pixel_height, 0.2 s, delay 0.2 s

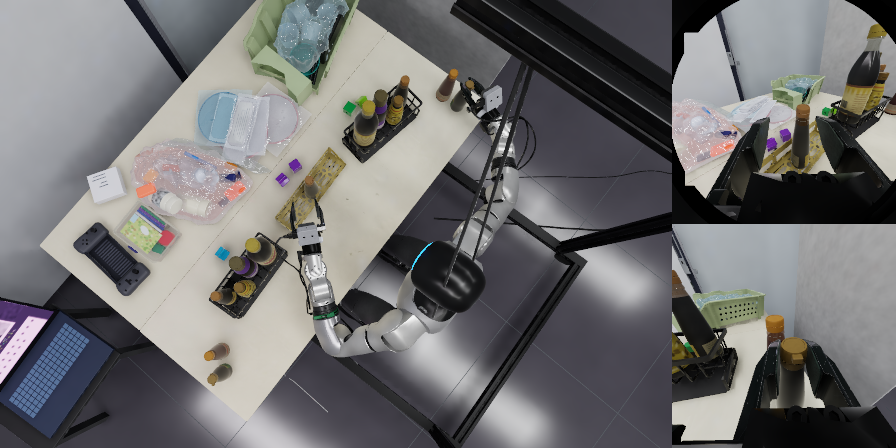R 359 1270 600, -52 3 85, 85 0 52, 24. L -87 1232 248, -17 0 99, 99 0 17, 53. Camera 1410, 0 99 16, 100 0 0

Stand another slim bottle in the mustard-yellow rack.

R468082158499500500476 L297231172500475497501
